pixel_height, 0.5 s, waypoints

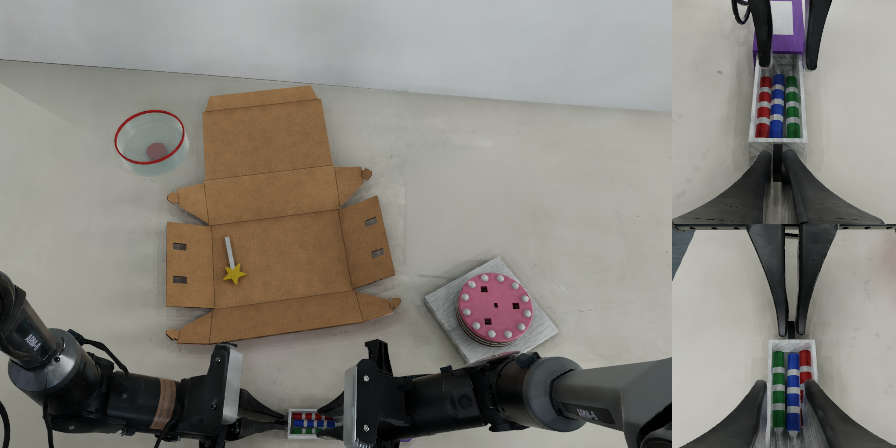R -7 667 129, -76 65 0, 2 3 100, 17. L -76 688 134, 80 60 0, 0 0 -100, 5. Camera 713, 0 86 51, 100 0 0

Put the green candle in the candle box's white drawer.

R336415079538502488522 L273422024500500501496
